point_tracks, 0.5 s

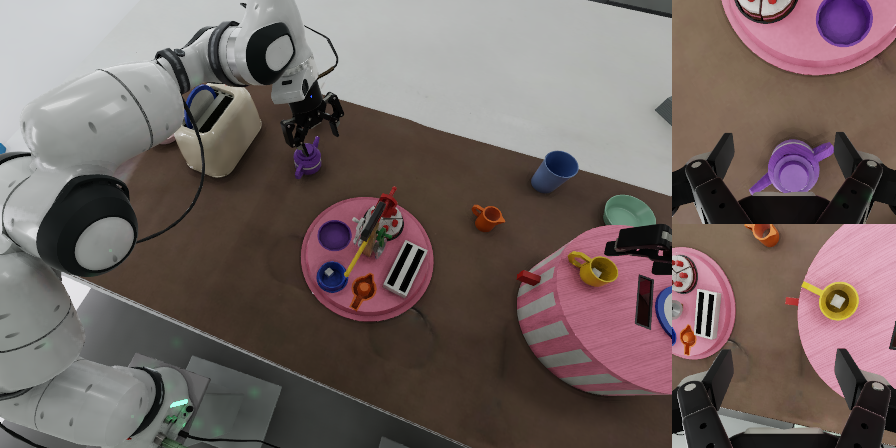R 438 51 538, -14 15 98, 93 36 8, 78. L -35 -190 881, 25 64 73, -79 57 -22, 88. Camera 859, -1 -43 -90
0: (729.5, 253.1, 0.421)
1: (603.2, 246.8, 0.534)
2: (660.6, 270.2, 0.542)
10: (306.1, 101.8, 0.793)
11: (303.4, 157.1, 0.869)
12: (339.1, 134.1, 0.893)

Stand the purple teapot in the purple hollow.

0: (729.5, 253.2, 0.421)
1: (603.3, 246.8, 0.534)
2: (660.5, 270.2, 0.542)
10: (291.3, 87.6, 0.832)
11: (282.4, 138.8, 0.914)
12: (320.7, 123.2, 0.935)
